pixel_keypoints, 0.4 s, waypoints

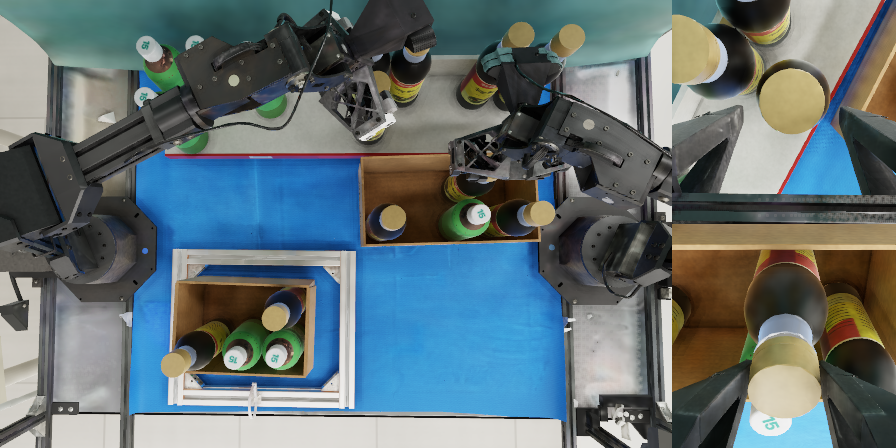R 231 -84 641, 3 7 100, 100 -3 -3, 35. L 46 -189 584, 43 -17 89, 46 88 -6, 53. Camera 870, -2 -6 -100

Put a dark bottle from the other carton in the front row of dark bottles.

R714362351663401380679398382 L495246405551312423522232423
